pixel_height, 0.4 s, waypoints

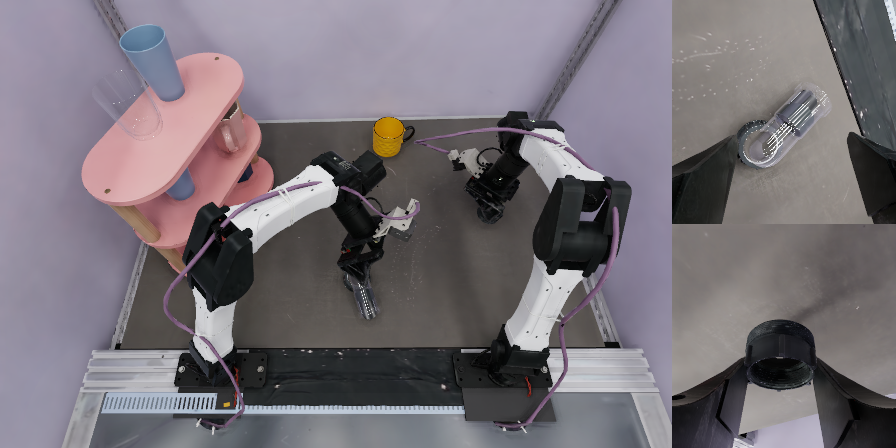R 362 778 476, -16 99 3, 60 7 79, 51. L 53 718 303, 53 69 -49, -37 -33 -87, 88. Camera 854, -3 87 49, 100 4 0

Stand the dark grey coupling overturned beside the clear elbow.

R471213124532492555460 L377258148445459492501
